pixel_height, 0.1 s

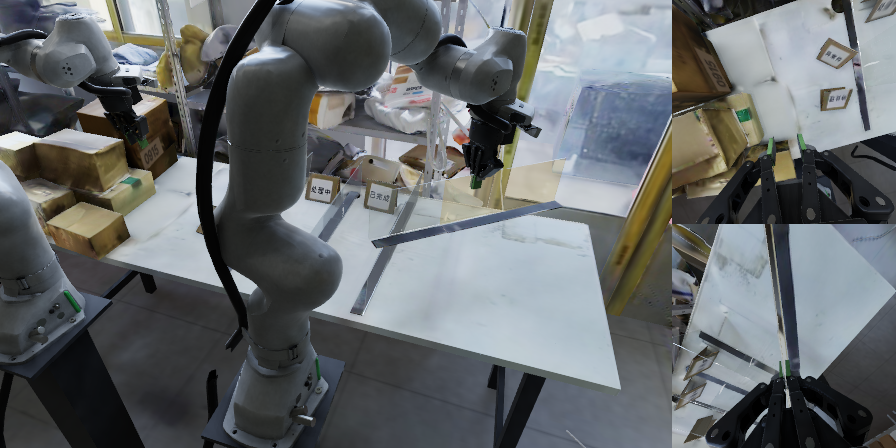R 335 523 918, -1 100 0, 33 0 -94, 3. L -562 512 1142, 10 98 19, 88 0 -47, 40. Camera 775, 0 57 82, 100 0 0

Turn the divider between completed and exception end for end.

R476183252500529500497 L138142263500500500501
